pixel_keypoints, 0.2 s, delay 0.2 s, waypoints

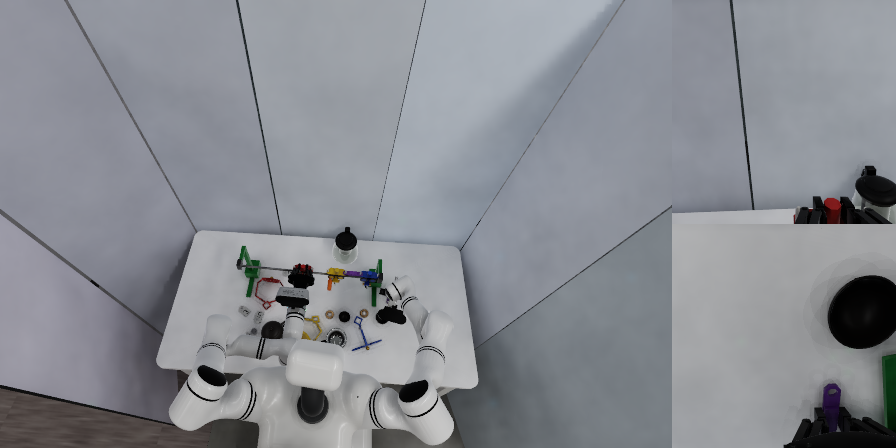R 219 288 1477, 6 24 97, -96 -24 12, 15. L -116 153 1278, 5 -67 74, 99 10 2, 15. Camera 1409, 3 -54 -84

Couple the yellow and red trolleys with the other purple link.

R557601483557604485551603484 L463606500470565500464564500
